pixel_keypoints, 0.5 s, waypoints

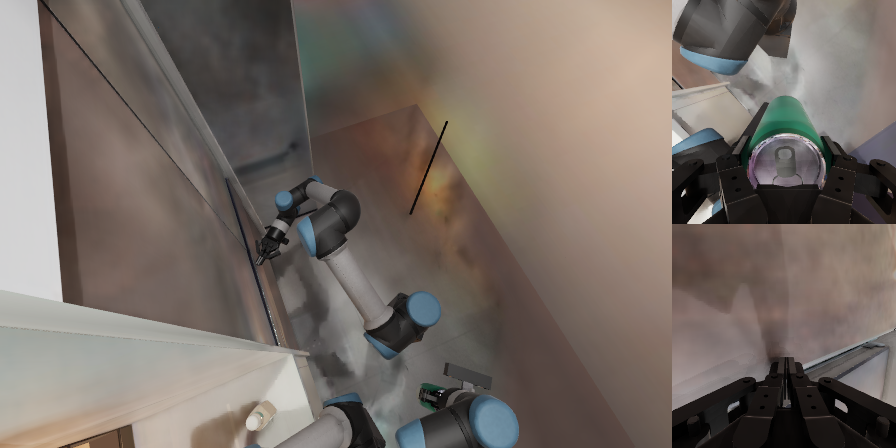R -325 159 1375, -44 83 -35, 90 40 -17, 1. L 257 432 789, 0 38 93, 95 28 -11, 59. Camera 1546, 0 -38 -92

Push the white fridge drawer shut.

R438520499422555499424557500 L621773500612767503596758497
